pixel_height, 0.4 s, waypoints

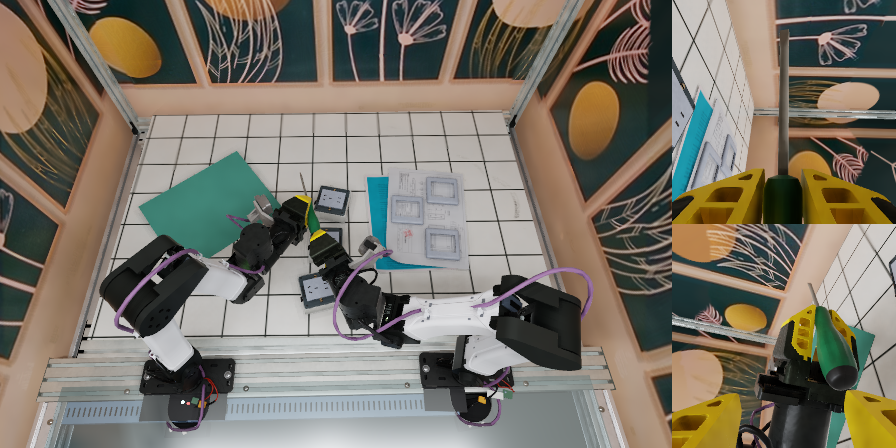R -27 736 370, -39 9 92, 32 95 4, 53. L -71 781 489, 53 3 85, 1 -100 3, 18. Camera 933, 0 87 49, 100 0 0

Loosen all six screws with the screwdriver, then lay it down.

R324240200501500501499 L302196187500481479482
